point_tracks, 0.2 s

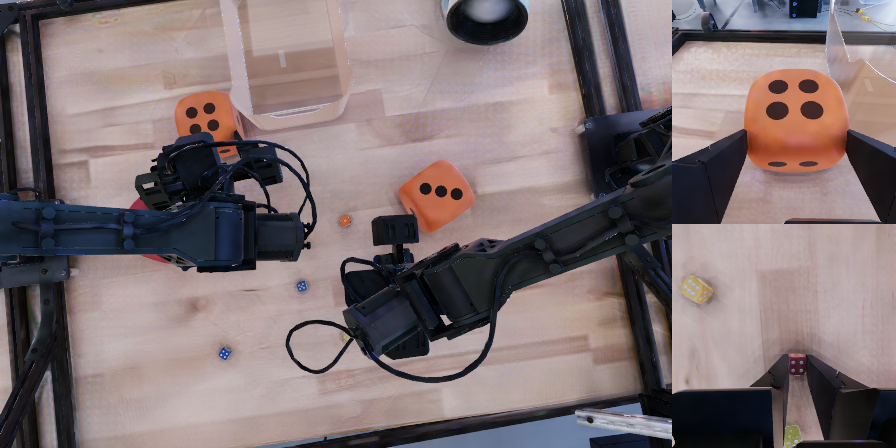R 70 89 682, -24 10 96, -8 -99 8, 13. L -177 -111 644, -20 -74 64, 97 -23 3, 70. Camera 703, -1 -9 -100
0: (415.8, 286.2, 0.566)
1: (383.7, 294.9, 0.680)
2: (381.8, 272.7, 0.683)
10: (212.7, 205.8, 0.567)
11: (241.9, 137.9, 0.646)
12: (179.4, 152.2, 0.643)

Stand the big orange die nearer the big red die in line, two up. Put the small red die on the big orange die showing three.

0: (421.1, 285.5, 0.541)
1: (386.8, 290.1, 0.656)
2: (385.4, 276.2, 0.657)
10: (206.5, 215.2, 0.558)
11: (222.3, 148.4, 0.636)
12: (187.7, 156.4, 0.634)
